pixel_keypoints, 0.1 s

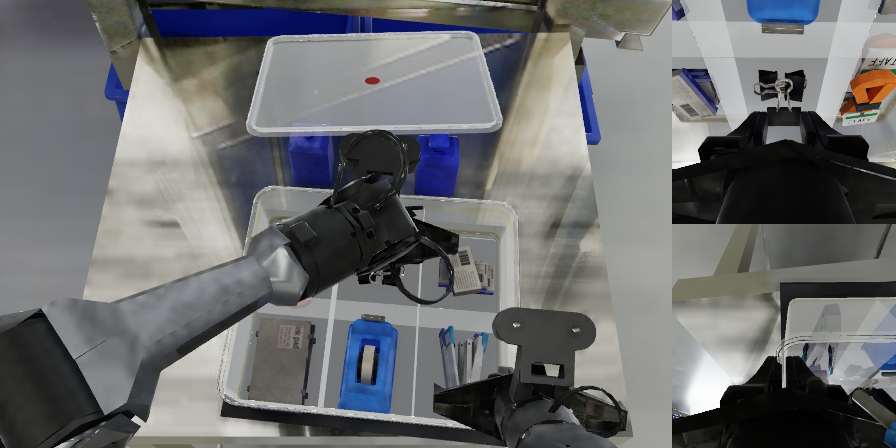R 173 150 638, 10 -9 99, -99 -8 9, 3. L 47 21 730, 8 10 99, -99 -7 9, 32. Camera 705, -5 -49 -87

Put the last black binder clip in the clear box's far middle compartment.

R705808500689735500669731500 L541521509526531507562534507
